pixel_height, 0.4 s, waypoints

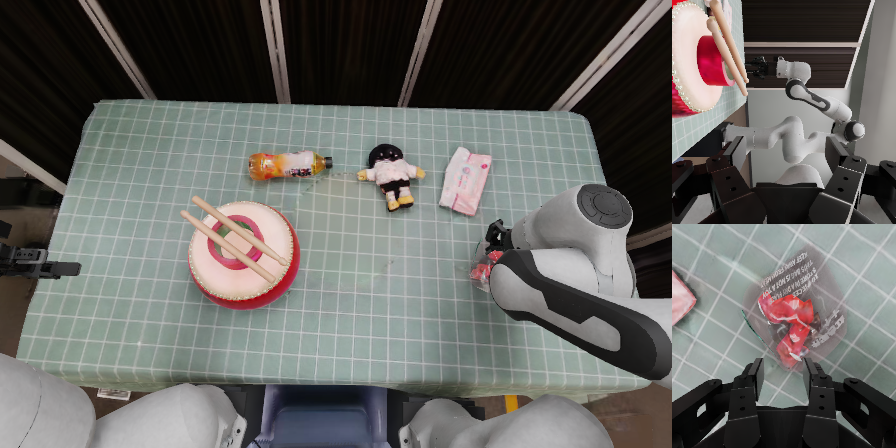R 358 773 208, 0 100 5, 49 4 -87, 36. L -434 580 146, 100 0 -2, 0 -100 0, 70. Camera 874, 1 94 35, 100 -1 0

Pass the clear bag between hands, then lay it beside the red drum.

R508258091497510500499 L057264293500499500499
